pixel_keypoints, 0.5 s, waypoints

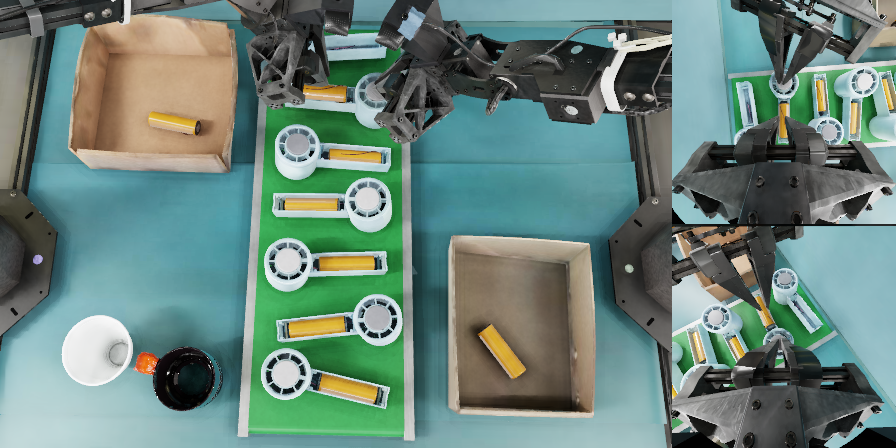R 61 -178 761, -58 -12 81, 51 -83 24, 0. L -20 -192 754, 49 29 82, -9 96 -28, 8. Camera 781, -1 -27 -96

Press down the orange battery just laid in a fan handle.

R616291509546312510554294510 L427224542480307539482287535
